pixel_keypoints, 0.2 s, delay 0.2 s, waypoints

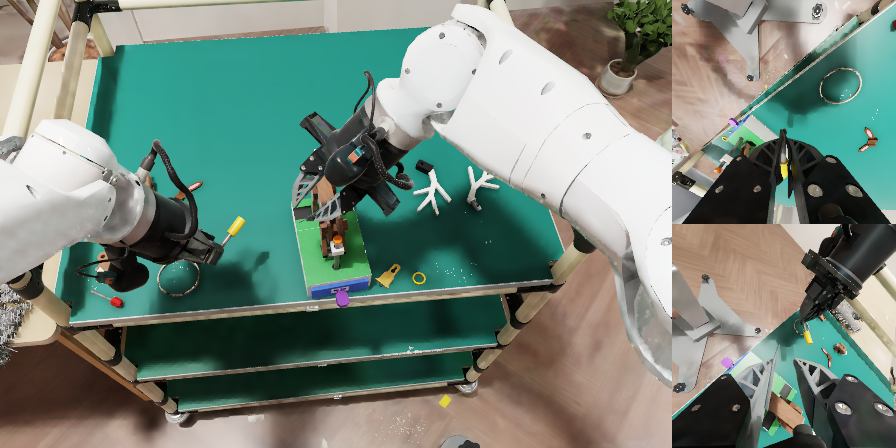R -40 -16 667, -60 55 58, -69 -72 -3, 26. L -161 32 704, 37 28 89, -81 -37 45, 5. Camera 746, 1 -51 -86

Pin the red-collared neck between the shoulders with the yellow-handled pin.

R518395506472502507446464503 L337497489396531484406541485
